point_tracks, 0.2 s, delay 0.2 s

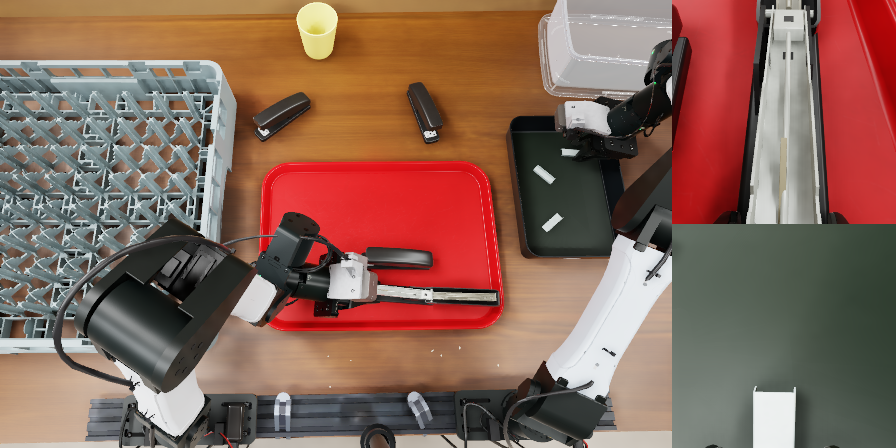R 447 -137 845, -24 30 92, 10 -94 33, 33. L 60 113 771, 88 21 42, -8 95 -30, 29. Camera 785, 0 -31 -95
0: (634.4, 115.6, 0.734)
1: (580.5, 162.2, 0.836)
2: (578.2, 136.9, 0.853)
10: (306.6, 280.6, 0.720)
11: (370.9, 306.2, 0.764)
12: (372.4, 277.2, 0.779)

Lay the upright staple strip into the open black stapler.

0: (633.8, 115.8, 0.734)
1: (580.1, 161.7, 0.837)
2: (578.0, 136.6, 0.853)
10: (306.1, 281.4, 0.721)
11: (370.6, 299.2, 0.768)
12: (371.4, 287.3, 0.774)
